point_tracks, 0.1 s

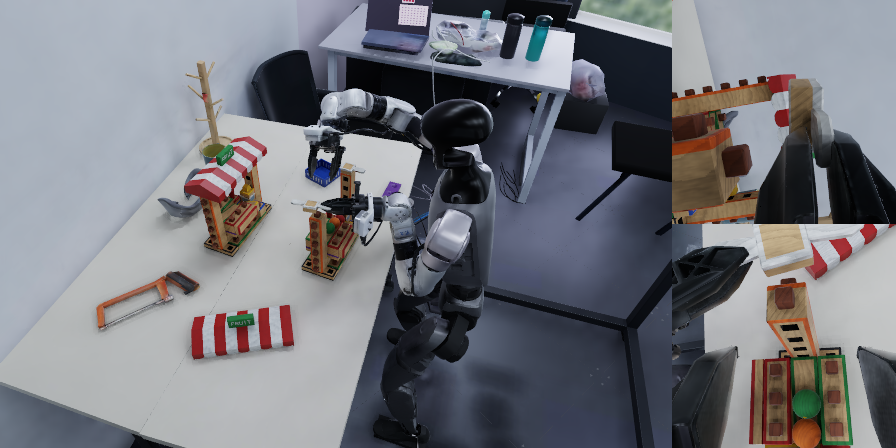R -33 -118 1119, -19 98 -8, -88 -14 45, 49. L -25 -41 1074, -100 -1 -5, 4 -82 -57, 5. Camera 972, 0 -72 -70
0: (332.0, 127.2, 1.128)
1: (335.1, 176.4, 1.103)
2: (310.2, 173.8, 1.134)
10: (376.8, 207.2, 1.079)
11: (325.3, 201.8, 1.067)
12: (325.1, 210.8, 1.081)

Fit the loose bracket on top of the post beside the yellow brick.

0: (332.0, 127.2, 1.128)
1: (335.3, 176.4, 1.103)
2: (310.1, 173.8, 1.134)
10: (380.8, 212.0, 1.069)
11: (329.3, 203.5, 1.074)
12: (329.3, 210.0, 1.088)
